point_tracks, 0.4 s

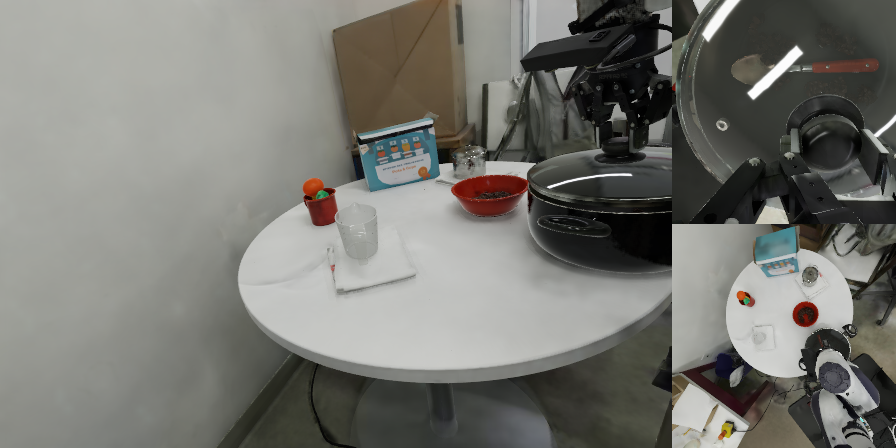R 429 -123 491, 36 84 40, -20 -35 92, 45. Camera 345, -22 -90 -39
0: (619.8, 58.9, 0.443)
1: (643.4, 144.9, 0.462)
2: (600.1, 139.8, 0.521)

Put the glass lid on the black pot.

0: (616.1, 70.2, 0.453)
1: (625.6, 151.9, 0.489)
2: (610.0, 149.7, 0.512)
